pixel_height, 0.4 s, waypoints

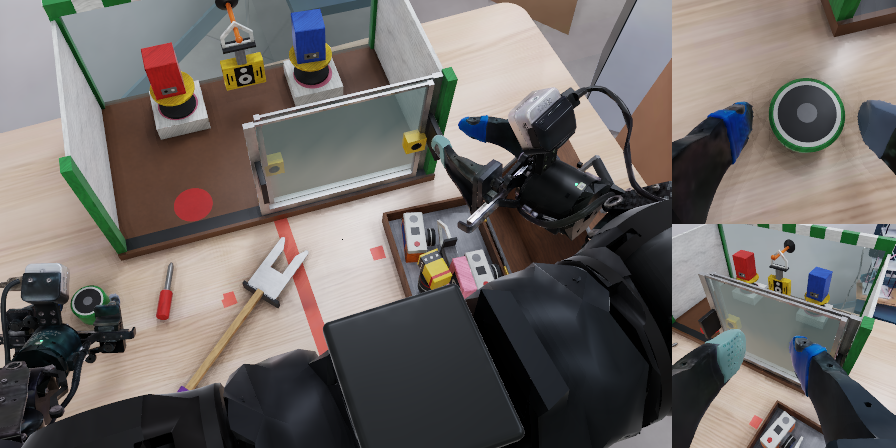R 119 507 380, -68 21 71, 72 0 69, 32. L -326 756 297, -5 63 77, 100 1 5, 65. Camera 787, 0 88 48, 100 0 0

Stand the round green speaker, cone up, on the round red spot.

R453136280500500500501 L088303025499501500498
